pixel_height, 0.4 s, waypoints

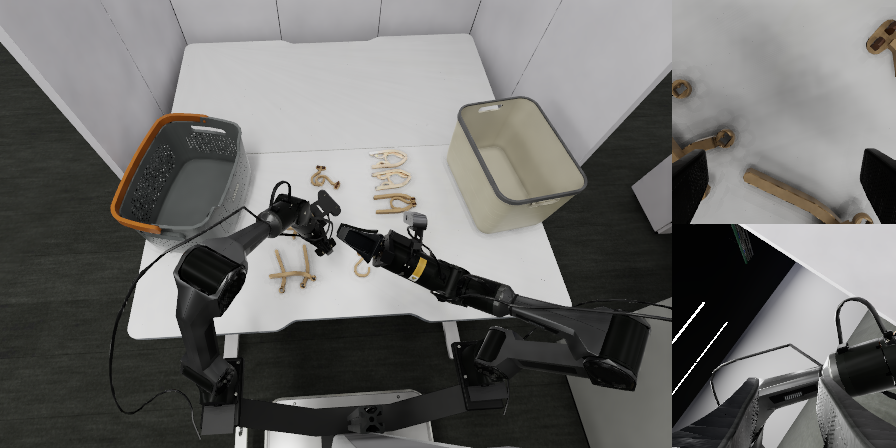R 17 596 309, -90 -27 34, -4 83 56, 34. L -48 904 455, 21 96 18, 60 2 -80, 89. Camera 993, 0 88 48, 100 0 0

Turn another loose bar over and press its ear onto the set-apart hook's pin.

R345232397500500500499 L299222088516444490501
